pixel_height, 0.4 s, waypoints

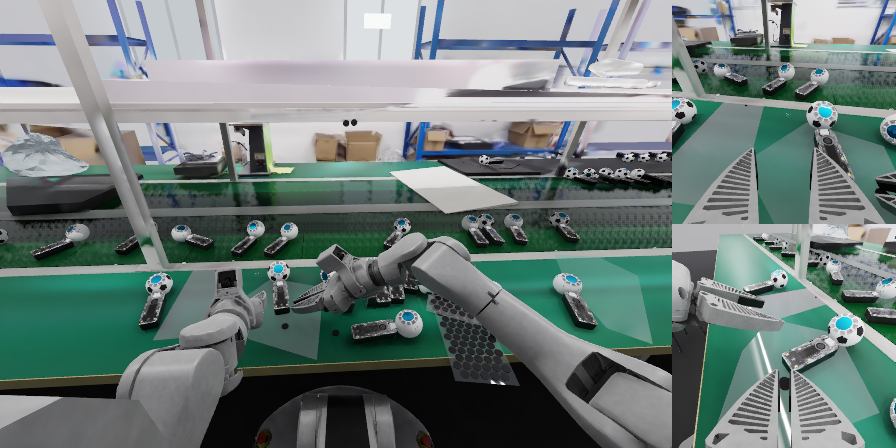R -96 516 501, -76 62 23, 28 0 96, 13. L -224 494 502, -19 53 83, 97 0 23, 72. Base. Camera 573, 0 49 87, 100 0 0

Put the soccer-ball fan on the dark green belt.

R298304059500500500495 L246299078500500500500 B500500500
